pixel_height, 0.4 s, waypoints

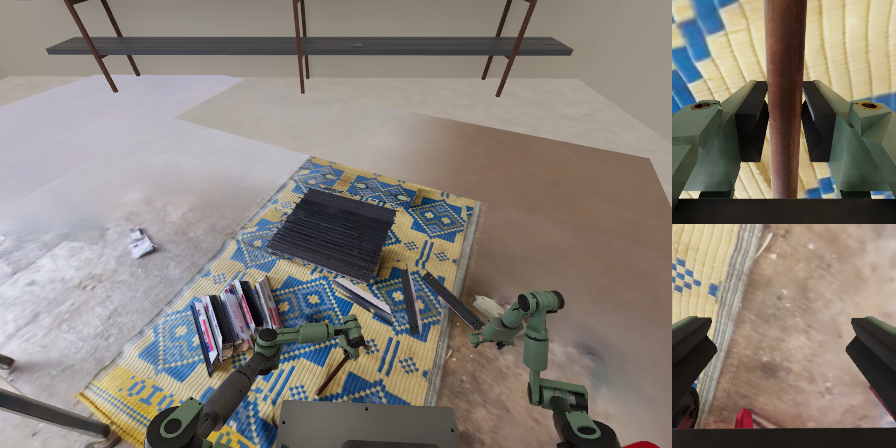R 551 1110 435, 0 100 1, 100 0 -6, 75. L 44 1349 493, 1 100 -1, 76 -1 -66, 20. Camera 1418, -1 72 70, 100 1 0

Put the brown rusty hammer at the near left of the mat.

R486346309500500500500 L350358068497501497480
